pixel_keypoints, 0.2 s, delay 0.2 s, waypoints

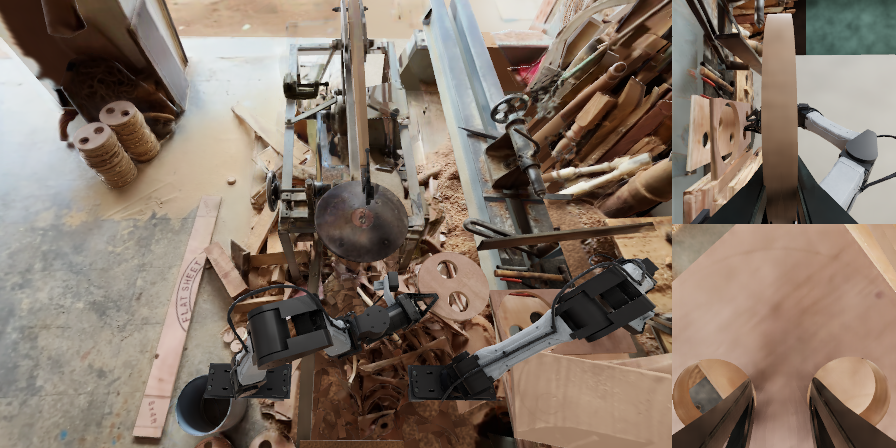R 720 267 992, 21 66 72, -61 67 -44, 40. L 231 181 850, 90 -37 24, 2 -50 -86, 15. Camera 923, 1 -49 -87

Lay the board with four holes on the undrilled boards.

R776603472765631465761639484 L552644501596609507594614492
